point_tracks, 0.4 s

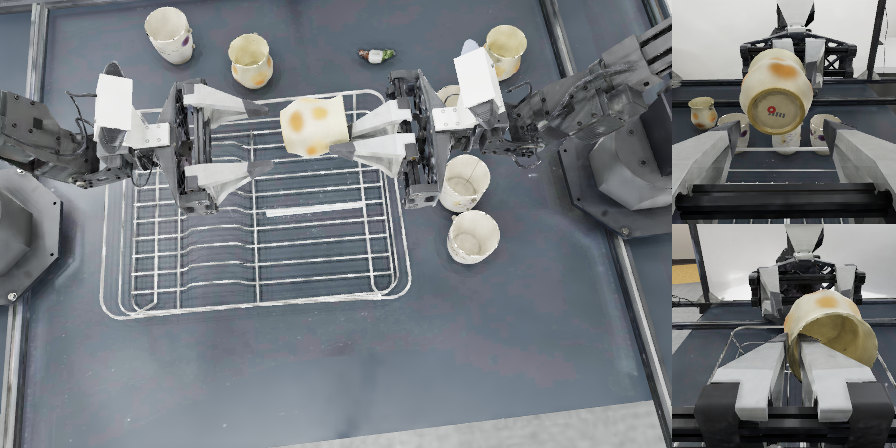R 4 -88 623, -99 9 -6, -10 -94 33, 6. L -85 -94 641, 99 -12 -1, 11 94 -32, 62. Camera 794, -2 -33 -94
0: (446.7, 134.9, 0.631)
1: (340.8, 154.1, 0.619)
2: (338.3, 133.2, 0.627)
10: (156.0, 153.2, 0.642)
11: (263.5, 173.7, 0.628)
12: (258.6, 108.7, 0.654)

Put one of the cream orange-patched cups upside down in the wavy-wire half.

0: (446.1, 133.5, 0.631)
1: (339.9, 149.9, 0.621)
2: (338.0, 133.7, 0.627)
10: (155.9, 152.4, 0.640)
11: (263.7, 172.1, 0.625)
12: (258.6, 106.9, 0.651)
